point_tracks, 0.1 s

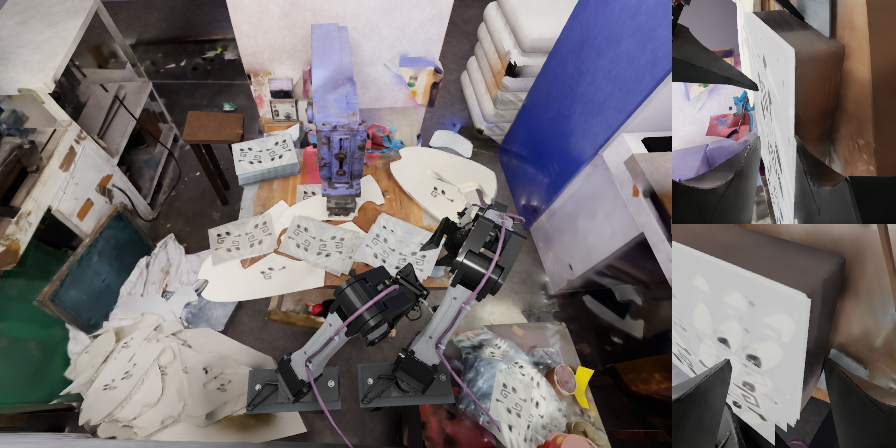R 286 91 1067, -51 18 84, 72 62 31, 69. L 212 132 1024, 61 -47 63, -15 71 68, 23. Camera 1014, -2 -50 -87
0: (464.0, 249.8, 0.966)
1: (421.9, 245.6, 1.053)
2: (440.8, 263.1, 1.080)
10: (387.8, 295.0, 0.949)
11: (407.4, 274.6, 1.039)
12: (411.8, 265.3, 1.010)

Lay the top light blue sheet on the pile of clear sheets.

0: (464.2, 251.4, 0.959)
1: (422.7, 249.3, 1.051)
2: (443.0, 266.0, 1.073)
10: (387.8, 295.0, 0.949)
11: (407.5, 274.6, 1.039)
12: (411.8, 265.3, 1.010)
